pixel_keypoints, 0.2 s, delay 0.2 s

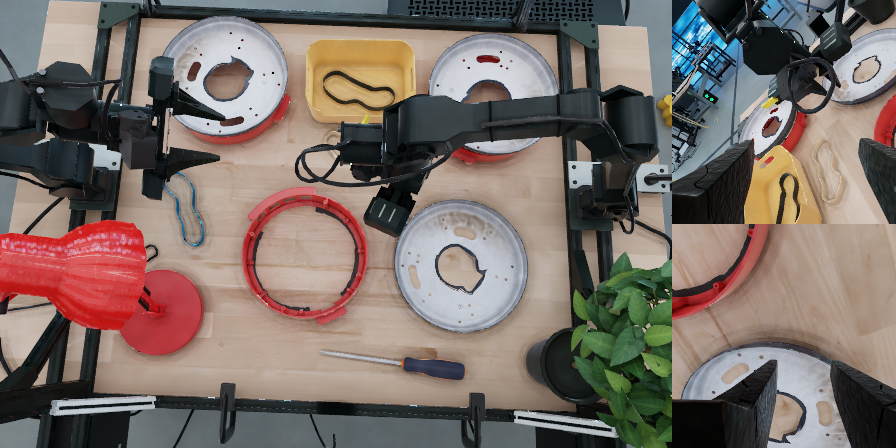R 110 -45 924, 0 35 94, 44 -84 32, 29. L -169 -120 766, 95 9 29, -23 84 49, 56. Camera 1012, 1 -22 -98

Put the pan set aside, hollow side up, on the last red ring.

R599402534591481520588440529 L288353500376410501382331498
